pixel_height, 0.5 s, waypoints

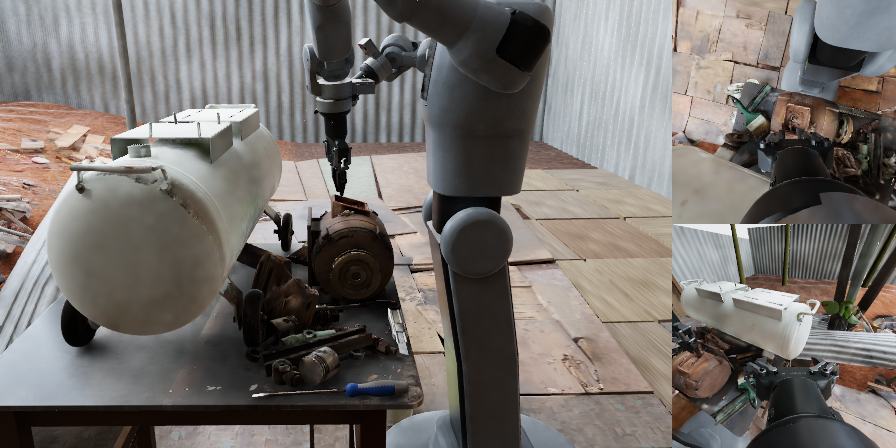R -42 229 1718, -75 58 -33, -41 -1 91, 102. L 9 343 1337, 6 99 11, 30 9 -95, 27. Camera 572, 0 30 95, 100 0 0

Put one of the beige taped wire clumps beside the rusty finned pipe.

L342204192496501500499
